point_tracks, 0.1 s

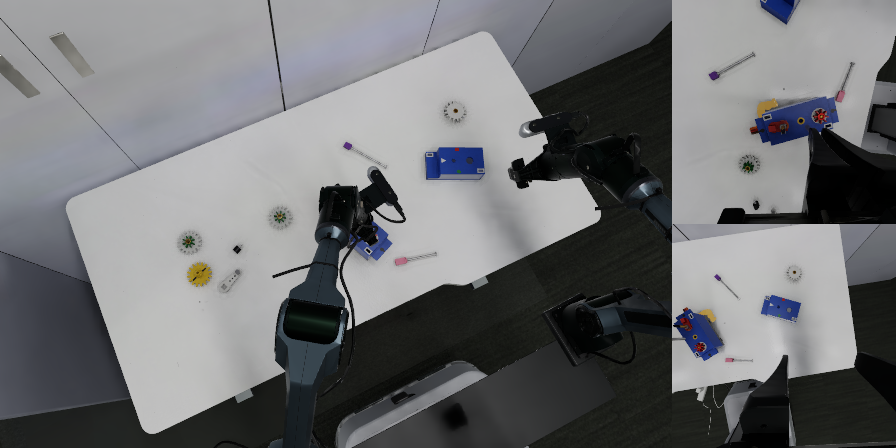R 390 -113 1028, -11 -4 99, 95 -31 9, 84. L 53 -10 1124, 20 13 97, 54 81 -22, 7. Camera 1229, 2 -26 -96
0: (567.0, 161.9, 0.909)
1: (509.4, 174.5, 1.023)
2: (557.7, 158.8, 1.033)
10: (350.7, 210.7, 1.008)
11: (364.0, 224.4, 1.121)
12: (357.1, 214.3, 1.127)

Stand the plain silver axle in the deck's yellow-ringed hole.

0: (567.0, 162.0, 0.909)
1: (509.3, 174.6, 1.023)
2: (558.0, 158.8, 1.033)
10: (351.0, 211.3, 1.021)
11: (362.7, 222.8, 1.135)
12: (357.6, 215.4, 1.140)
